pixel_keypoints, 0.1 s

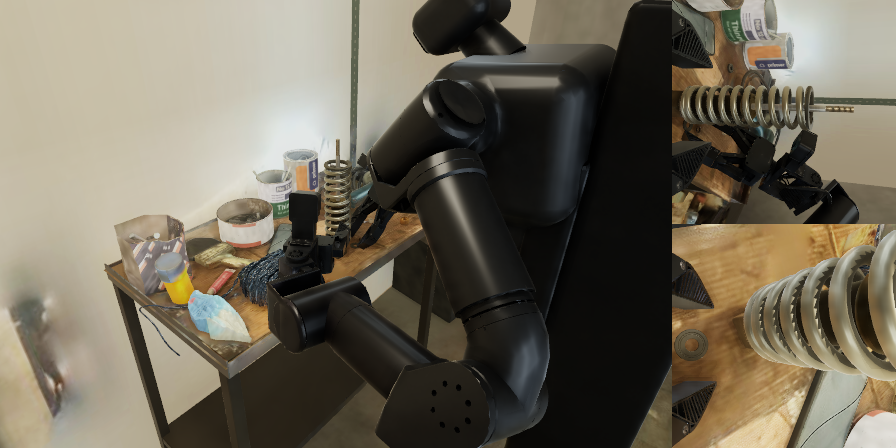R 51 41 1203, -56 81 16, -43 -45 78, 59. L -22 7 948, 16 -33 93, 99 8 -14, 60. Camera 648, 0 -87 -49

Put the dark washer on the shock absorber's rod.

R545469501526534503513516498 L477539500509507500469503501
